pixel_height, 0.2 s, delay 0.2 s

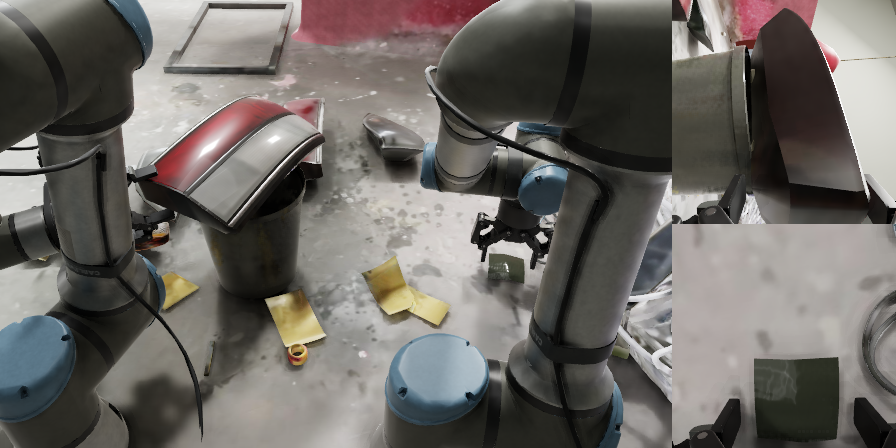R 327 781 815, 0 100 0, 97 0 -23, 88. L -269 547 736, 92 -12 38, -9 -99 -11, 88. Camera 796, 0 64 77, 100 0 0

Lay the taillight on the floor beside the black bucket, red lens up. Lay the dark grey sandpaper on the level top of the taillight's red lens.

R507265011500500500500 L170191250500500500500
